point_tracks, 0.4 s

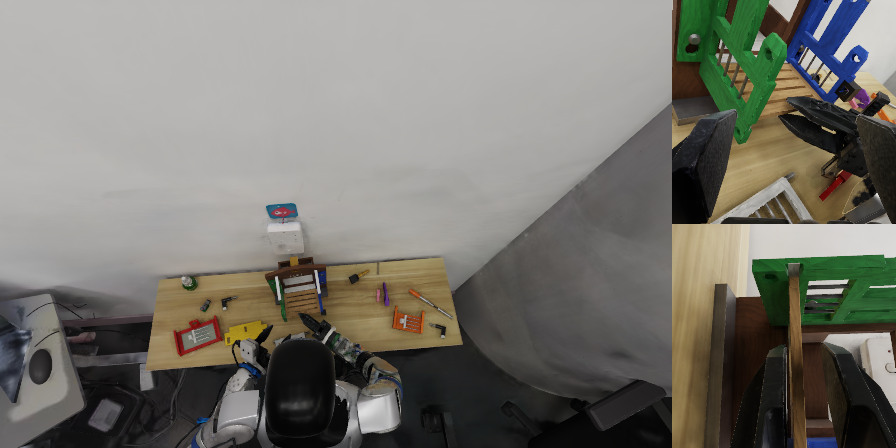R -104 285 1113, -81 -54 24, 3 -43 -90, 16. L -163 315 1033, 52 -65 55, 83 23 -50, 63. Camera 1205, 2 -43 -90
0: (333.8, 339.7, 1.084)
1: (302.9, 317.0, 1.129)
2: (302.3, 314.6, 1.096)
10: (252.5, 370.0, 0.967)
11: (290.5, 339.1, 1.012)
12: (268.8, 327.9, 1.054)

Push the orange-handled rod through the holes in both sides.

0: (336.0, 342.1, 1.082)
1: (304.8, 319.7, 1.128)
2: (304.1, 317.3, 1.094)
10: (252.6, 370.0, 0.967)
11: (290.7, 339.2, 1.012)
12: (268.6, 327.8, 1.054)
